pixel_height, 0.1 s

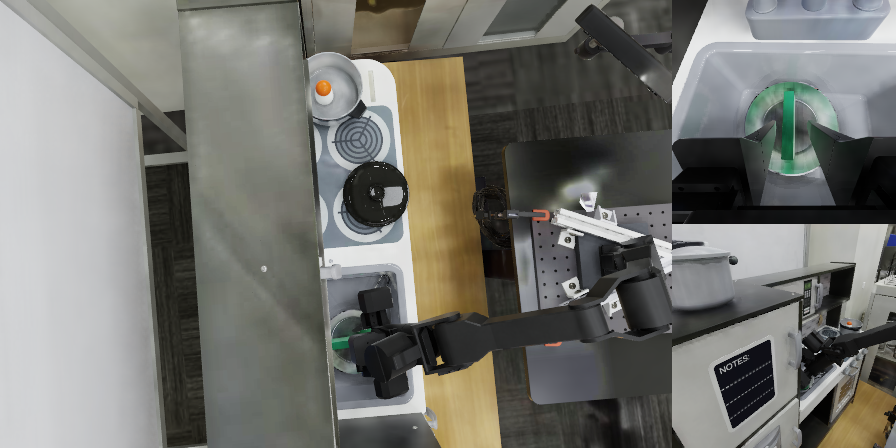R 46 952 -161, -55 82 -15, -18 6 98, 37. Camera 1002, 0 100 6, 100 0 0

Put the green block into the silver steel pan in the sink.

R371342083500500499509
